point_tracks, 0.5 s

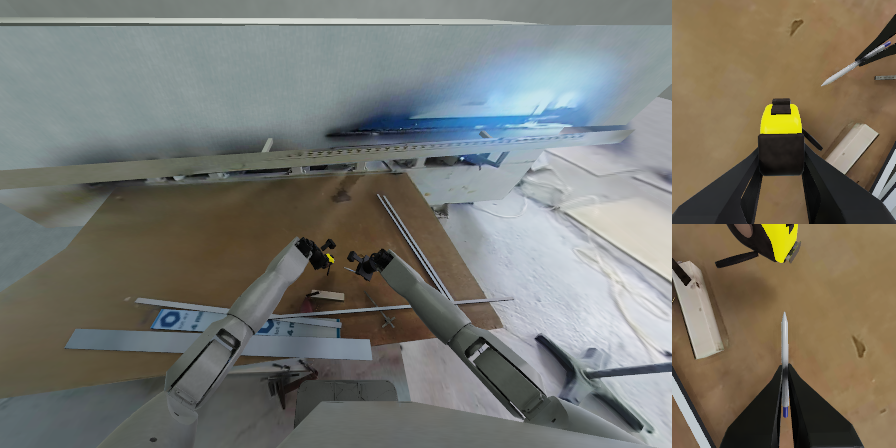R 106 235 916, -43 44 79, 42 -68 60, 7. L -63 184 913, 34 44 83, 54 63 -56, 38. Base. Camera 912, 0 -65 -76
0: (372.0, 265.7, 0.821)
1: (356.8, 274.5, 0.908)
2: (358.7, 269.9, 0.924)
10: (312.2, 254.3, 0.813)
11: (326.2, 266.5, 0.896)
12: (320.1, 257.6, 0.929)
base: (0.000, 0.000, 0.000)

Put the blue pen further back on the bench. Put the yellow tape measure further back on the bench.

0: (345.6, 257.9, 0.853)
1: (334.0, 265.4, 0.946)
2: (336.0, 262.4, 0.957)
10: (287.0, 249.6, 0.834)
11: (302.1, 258.4, 0.930)
12: (295.5, 253.1, 0.951)
